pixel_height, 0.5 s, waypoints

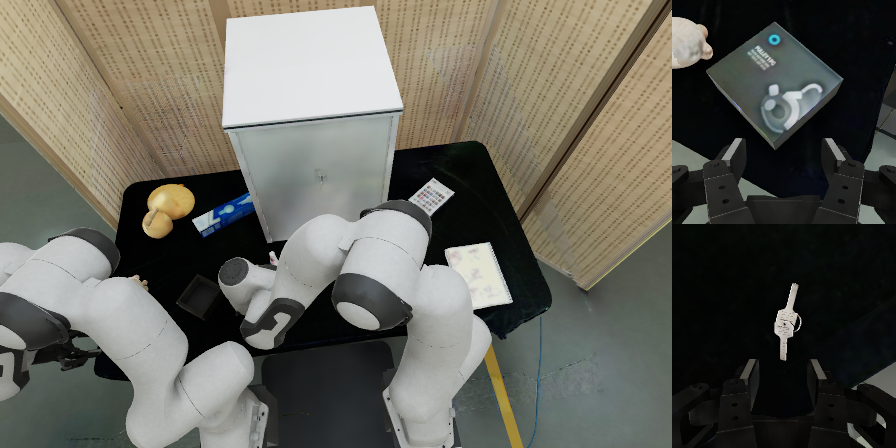R -248 1127 373, -1 100 1, 89 1 -46, 37. L -716 1112 299, 46 83 32, 57 0 -82, 56. Camera 1191, -2 85 52, 100 2 0

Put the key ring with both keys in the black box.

R262321014500500501500 L091343079500500500499
